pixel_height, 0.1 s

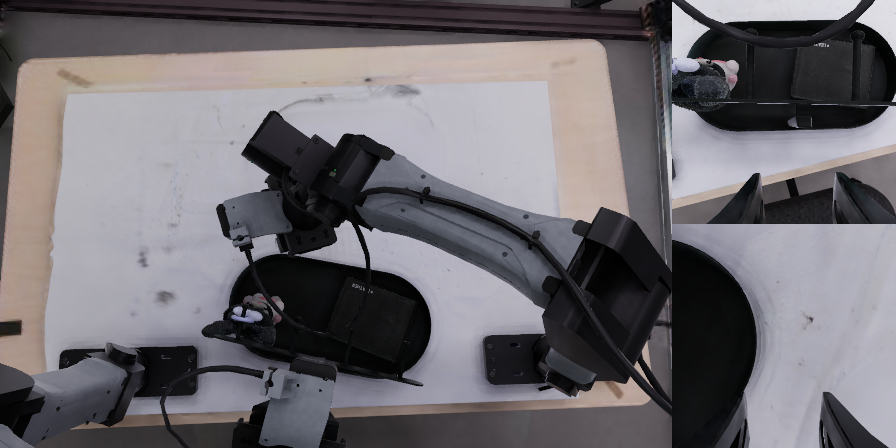R -78 707 127, -43 89 -14, -32 -1 95, 37. L -36 583 -86, 11 88 47, 98 -3 -18, 36. Camera 799, 0 98 19, 100 0 0

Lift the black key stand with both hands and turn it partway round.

R273237090497492500499 L304406217505499501499
